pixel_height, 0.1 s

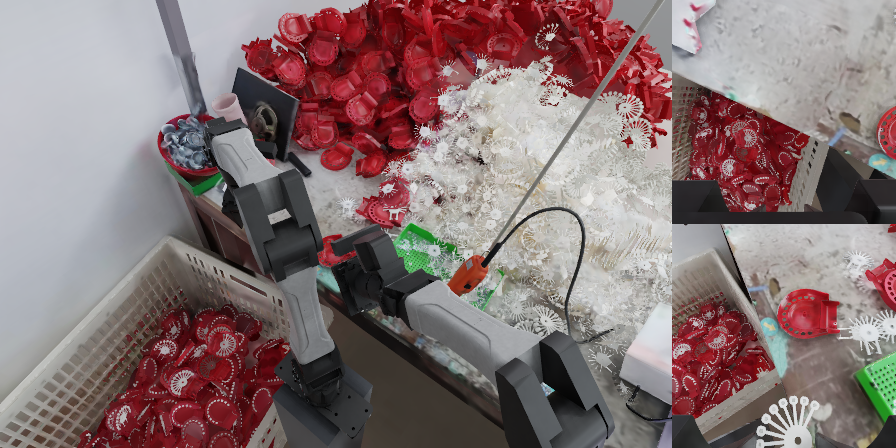R 47 782 441, -33 74 59, 88 1 48, 48. L -191 745 596, 6 97 22, 97 -1 -22, 33. Camera 1302, 0 78 63, 100 0 0

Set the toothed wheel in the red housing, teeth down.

R348272505505491502490 L249225557500500500501
